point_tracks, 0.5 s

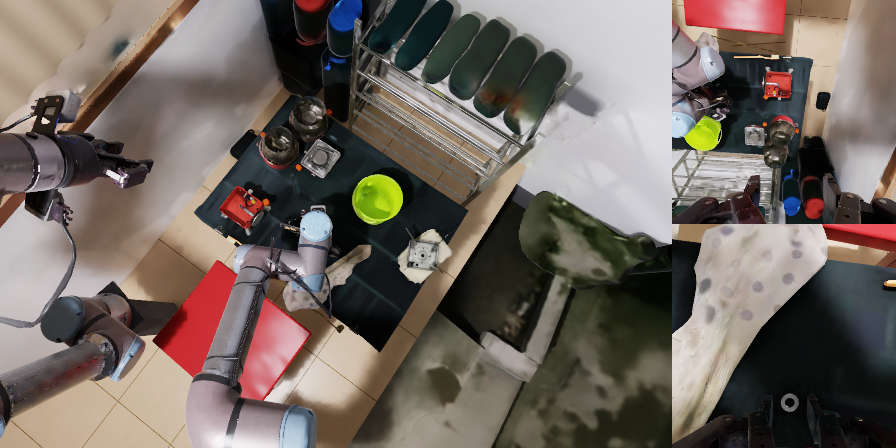R -49 72 1296, 0 22 98, -88 -47 10, 34. L -359 -118 732, 24 -20 95, -85 -51 11, 60. Camera 1299, 0 -22 -98
0: (318.8, 240.2, 1.179)
1: (327.8, 251.3, 1.293)
2: (312.7, 243.2, 1.299)
10: (75.6, 160.2, 0.618)
11: (114.5, 145.8, 0.737)
12: (150.7, 167.9, 0.728)

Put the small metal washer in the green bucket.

0: (318.9, 240.9, 1.186)
1: (327.8, 252.0, 1.300)
2: (312.9, 243.9, 1.306)
10: (75.4, 160.2, 0.618)
11: (114.3, 145.6, 0.737)
12: (150.7, 168.0, 0.728)
